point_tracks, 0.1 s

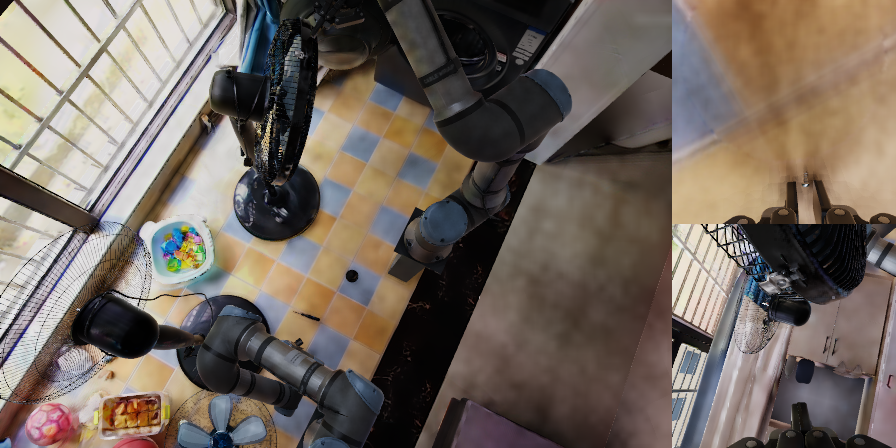R -40 -376 856, -59 79 13, 80 58 12, 0. L -191 528 1842, 0 26 97, -82 55 -15, 14. Camera 1929, 0 -26 -97
0: (352.4, -22.2, 0.841)
1: (311.4, 27.8, 0.855)
2: (319.8, 34.4, 0.857)
10: (287.5, 350.3, 1.726)
11: (287.0, 352.1, 1.840)
12: (293.8, 347.4, 1.845)

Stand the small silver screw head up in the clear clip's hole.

0: (352.5, -22.1, 0.841)
1: (311.5, 27.9, 0.855)
2: (319.8, 34.4, 0.857)
10: (287.6, 350.2, 1.728)
11: (287.1, 352.0, 1.842)
12: (293.7, 347.4, 1.847)
